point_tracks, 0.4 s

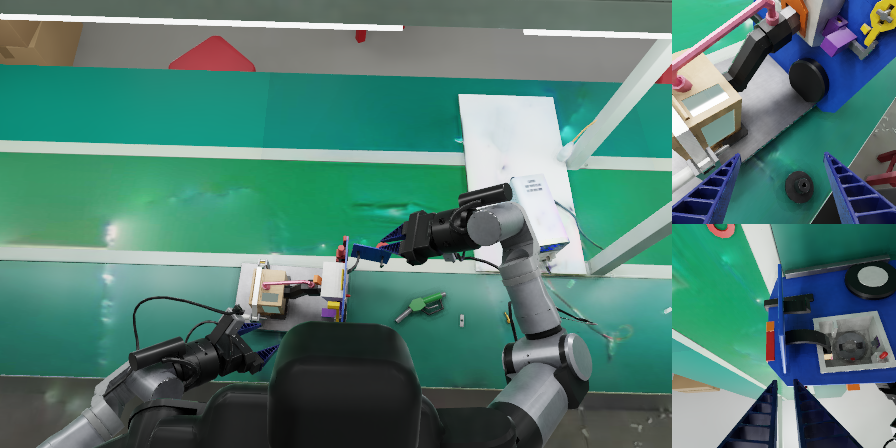R 111 47 1082, -63 19 75, -21 89 -41, 16. L -159 257 1084, 68 -17 71, 67 53 -52, 71. Camera 1227, 1 -41 -91
0: (424.9, 235.4, 0.992)
1: (385.7, 237.6, 1.090)
2: (383.2, 251.7, 1.075)
10: (222.2, 355.0, 0.998)
11: (279.0, 349.3, 1.060)
12: (255.3, 323.3, 1.108)

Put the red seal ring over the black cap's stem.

0: (424.9, 235.2, 0.992)
1: (385.7, 237.5, 1.090)
2: (383.1, 251.6, 1.075)
10: (217.5, 380.6, 1.022)
11: (272.6, 374.1, 1.087)
12: (250.7, 343.7, 1.126)
